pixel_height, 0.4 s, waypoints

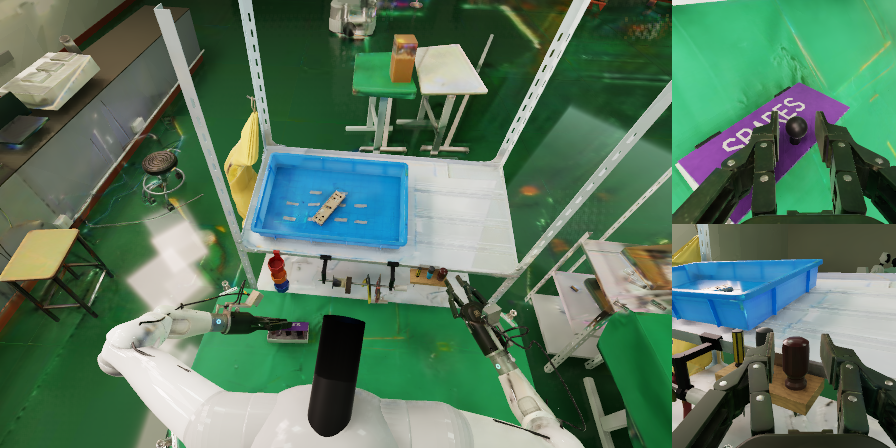R 405 957 578, -38 -14 92, 93 -4 38, 38. L -149 1193 533, 75 60 27, 64 -56 -52, 29. Camera 1281, 2 76 65, 100 -3 0

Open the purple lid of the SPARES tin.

R453281324500500500501 L281325105502500500490
